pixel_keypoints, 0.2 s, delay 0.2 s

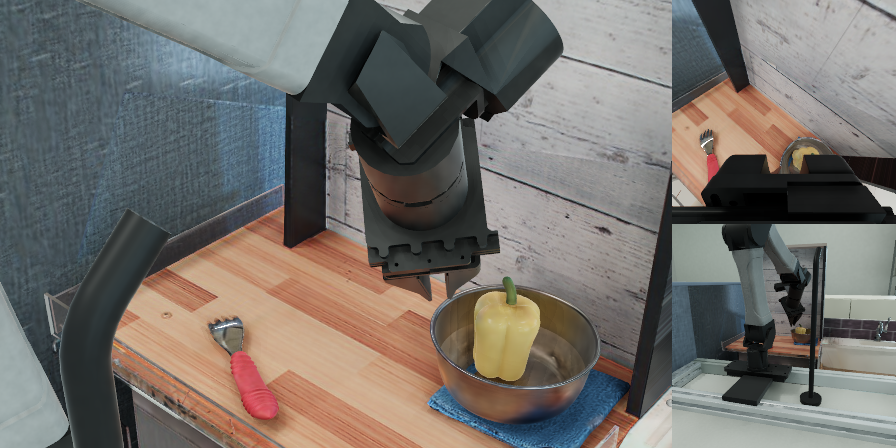R 70 44 694, 16 28 95, 98 -12 -14, 11. Camera 487, 0 -86 -51

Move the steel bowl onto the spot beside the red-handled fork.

R629588503571665497636636511
